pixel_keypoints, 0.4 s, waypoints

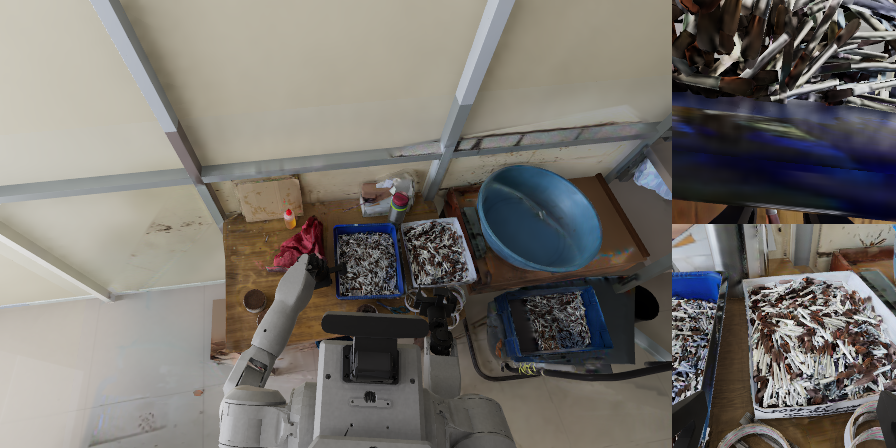R 336 227 1320, 9 -64 77, 100 6 -6, 89. L -36 228 1496, 27 44 85, 17 85 -50, 24. Camera 1432, 0 -49 -87

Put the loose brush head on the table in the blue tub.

R599640501 L481571502492597500489577504
